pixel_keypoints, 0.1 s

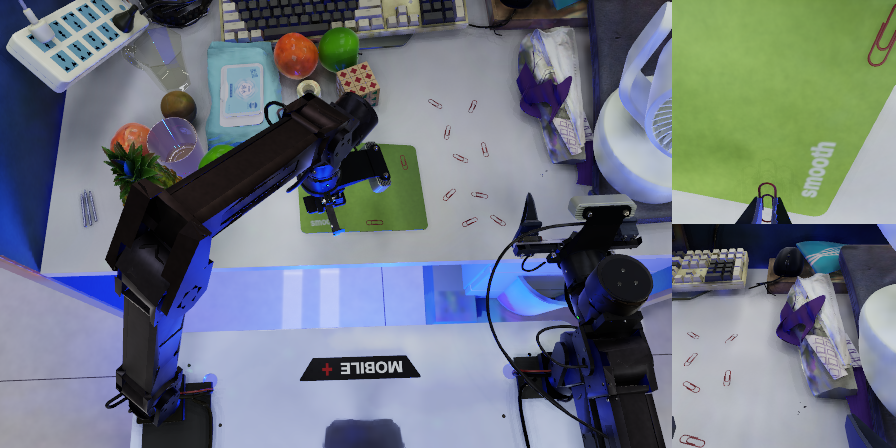R 326 -35 800, -5 -84 53, 100 -5 3, 88. L -27 -40 889, -3 31 95, 29 91 -29, 8. Camera 871, -1 -32 -95

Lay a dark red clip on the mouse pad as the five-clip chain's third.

R748574500 L501410504502466504499449502
